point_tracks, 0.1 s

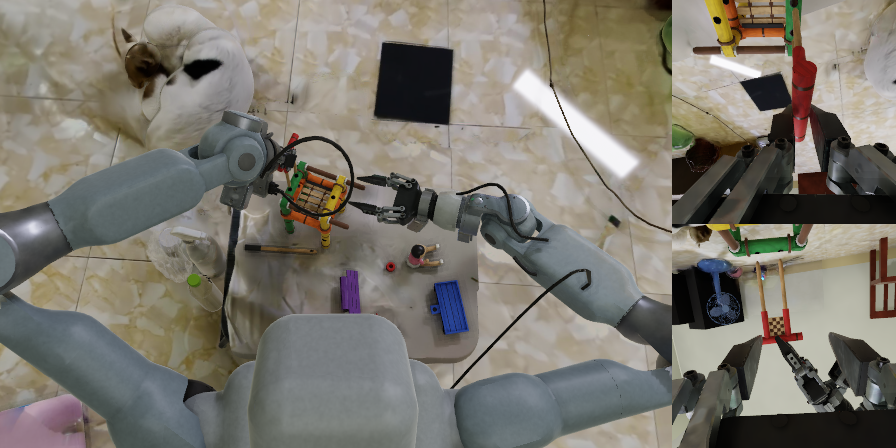R 43 -65 1084, -94 -21 26, -31 87 -39, 56. L -97 -141 1077, 19 -14 97, -93 -34 13, 14. Camera 1285, 0 -35 -94
0: (416.7, 203.5, 1.052)
1: (363.1, 175.3, 1.099)
2: (351.9, 207.7, 1.069)
10: (268.3, 153.1, 0.961)
11: (279.2, 149.7, 1.079)
12: (294.9, 155.3, 1.075)

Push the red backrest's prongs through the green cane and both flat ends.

0: (416.7, 203.4, 1.052)
1: (363.1, 175.0, 1.099)
2: (351.9, 207.7, 1.069)
10: (268.4, 153.3, 0.960)
11: (282.3, 151.1, 1.078)
12: (291.6, 154.5, 1.076)
